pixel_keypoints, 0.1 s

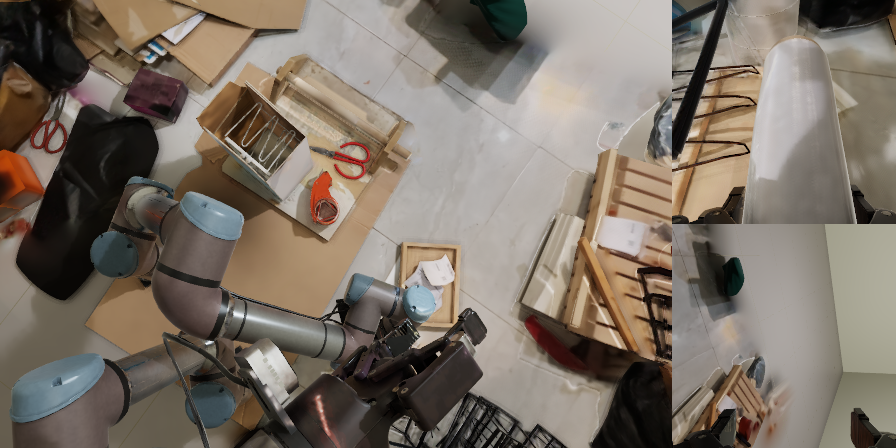R 98 91 355, 73 -47 51, 42 -29 -86, 87. L 112 346 1099, -23 56 79, -91 -42 3, 79. Camera 1204, 0 -8 -100

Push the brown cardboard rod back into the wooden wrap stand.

R514789499572654504652642493 L554661502530676501549689502
